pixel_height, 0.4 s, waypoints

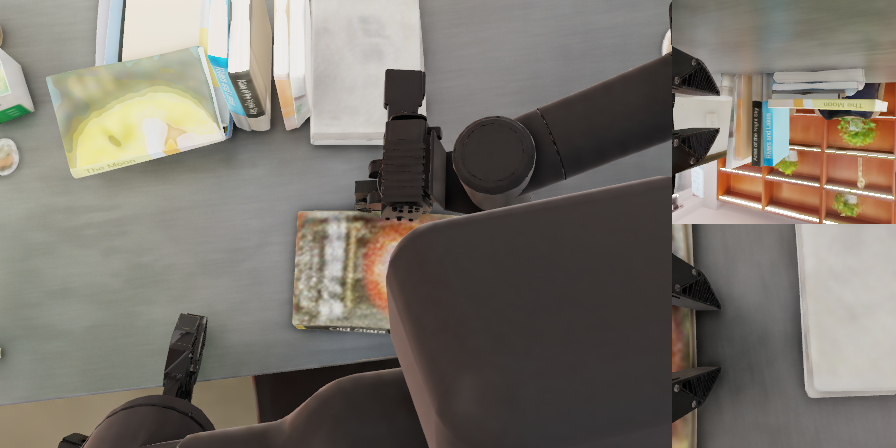R 83 884 168, 0 100 1, 100 0 -5, 54. L -180 811 3, 18 -2 98, -1 -100 -2, 31. Camera 893, 0 99 16, 100 0 0

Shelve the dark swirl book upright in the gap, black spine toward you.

R393221010499499500501 L213360066499498501501
